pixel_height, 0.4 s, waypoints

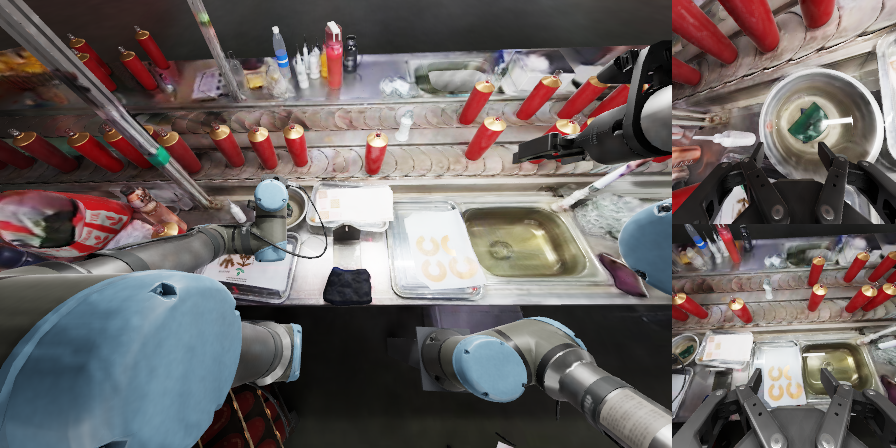R 384 336 305, 2 87 49, 100 0 -4, 87. L -258 691 402, -30 88 38, 93 35 -6, 82. Camera 766, -3 89 45, 100 3 0

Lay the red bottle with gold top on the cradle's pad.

L269213082510486503505
